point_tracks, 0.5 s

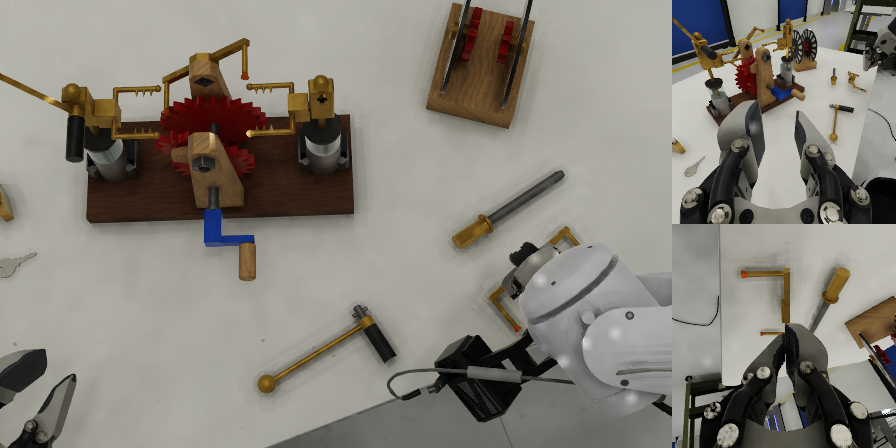R 186 51 880, 1 -7 100, -64 -77 -4, 0. L -227 119 757, 61 -76 22, 79 58 -20, 29. Camera 925, 0 -31 -95
0: (566.2, 298.0, 0.761)
1: (543.6, 287.6, 0.881)
2: (529.9, 271.1, 0.880)
10: (-56.3, 497.6, 0.731)
11: (72.6, 392.4, 0.752)
12: (27.1, 354.5, 0.762)

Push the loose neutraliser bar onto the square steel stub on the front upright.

0: (566.7, 297.3, 0.765)
1: (544.9, 286.8, 0.885)
2: (531.2, 270.5, 0.885)
10: (-56.3, 497.9, 0.730)
11: (72.6, 392.5, 0.752)
12: (26.9, 354.6, 0.761)
